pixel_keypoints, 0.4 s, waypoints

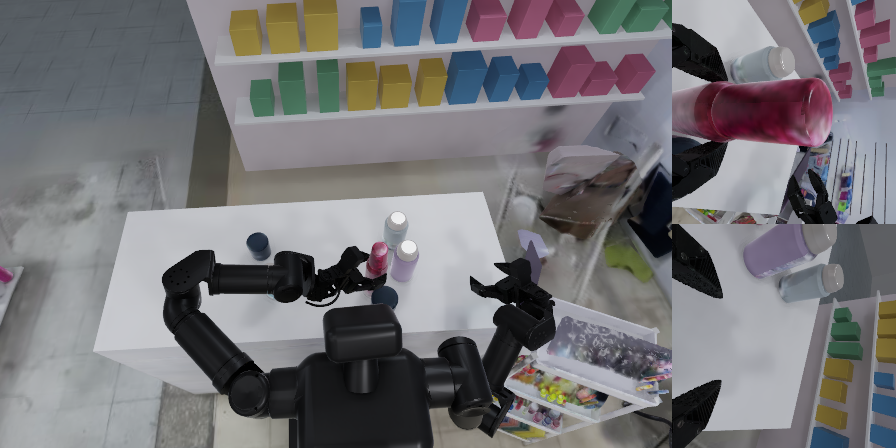R 472 148 1287, -36 -33 87, 89 -40 22, 95. L 135 133 1221, 72 -14 68, 55 71 -43, 65. Camera 1302, -2 -51 -86

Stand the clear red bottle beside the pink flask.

L517577500547573507539556493
